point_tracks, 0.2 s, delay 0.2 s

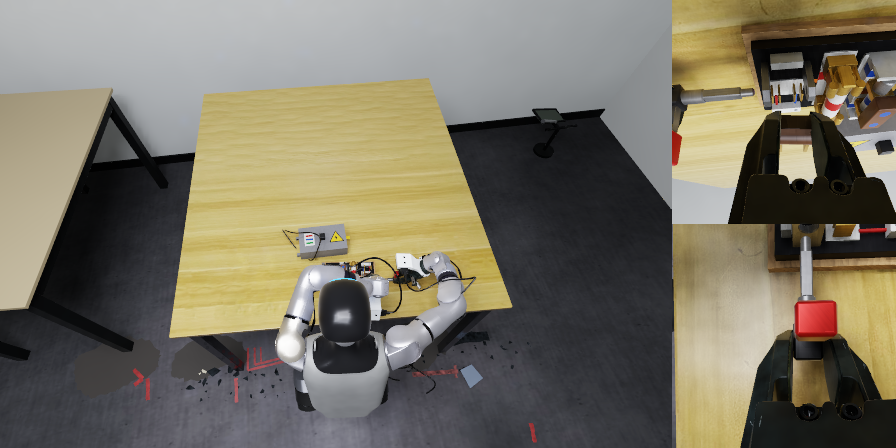R 208 189 1217, -64 42 64, -2 -84 53, 18. L 107 188 1176, -7 3 100, -100 -7 -7, 20. Camera 1181, -1 -53 -85
0: (424.7, 267.2, 1.140)
1: (397.2, 284.4, 1.207)
2: (396.0, 274.2, 1.227)
10: (374.7, 286.2, 1.056)
11: (362.4, 280.6, 1.174)
12: (374.2, 281.3, 1.177)

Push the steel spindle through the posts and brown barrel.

0: (424.7, 267.2, 1.140)
1: (396.9, 282.3, 1.211)
2: (396.2, 276.1, 1.223)
10: (374.0, 287.3, 1.067)
11: (363.6, 281.8, 1.186)
12: (371.6, 282.2, 1.188)
